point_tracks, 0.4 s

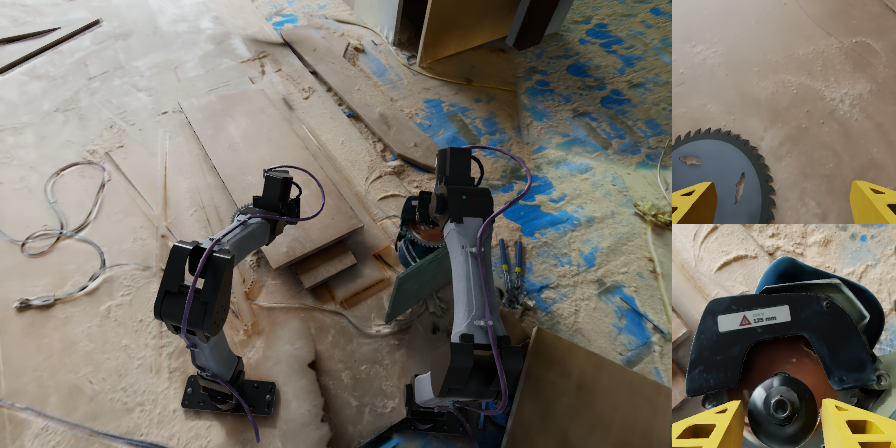R 218 -26 863, 10 1 99, 98 15 -11, 35. L -152 -50 1050, -8 -23 97, 100 3 9, 63. Camera 956, 1 -56 -83
0: (446.9, 209.2, 0.743)
1: (424.5, 210.1, 0.866)
2: (450.4, 213.8, 0.860)
10: (274.4, 214.2, 0.934)
11: (293.6, 205.5, 1.054)
12: (261.8, 204.2, 1.047)

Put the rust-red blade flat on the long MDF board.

0: (458.1, 209.4, 0.739)
1: (437.2, 210.8, 0.862)
2: (461.0, 215.5, 0.855)
10: (280.4, 214.0, 0.919)
11: (302.1, 204.1, 1.035)
12: (272.1, 205.2, 1.037)
